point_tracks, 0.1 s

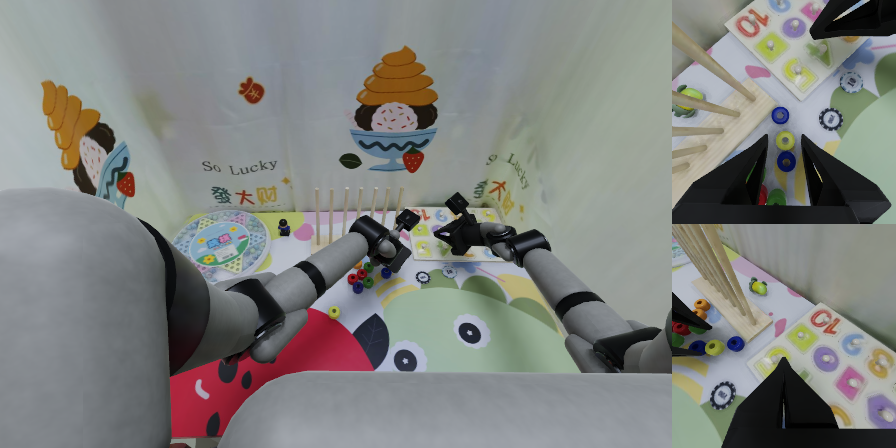R 278 28 820, -57 3 82, 70 -51 50, 0. L 155 86 789, 40 28 87, 70 52 -49, 41. Base. Camera 682, 0 -69 -72
0: (480.0, 234.4, 0.721)
1: (435.7, 236.3, 0.815)
2: (439.6, 232.4, 0.825)
10: (382.6, 247.1, 0.685)
11: (404.3, 263.4, 0.775)
12: (385.7, 250.0, 0.804)
base: (0.000, 0.000, 0.000)

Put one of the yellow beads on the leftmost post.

0: (479.9, 234.3, 0.721)
1: (435.7, 236.2, 0.815)
2: (439.6, 232.3, 0.825)
10: (382.1, 249.3, 0.688)
11: (403.9, 265.2, 0.778)
12: (385.1, 251.8, 0.808)
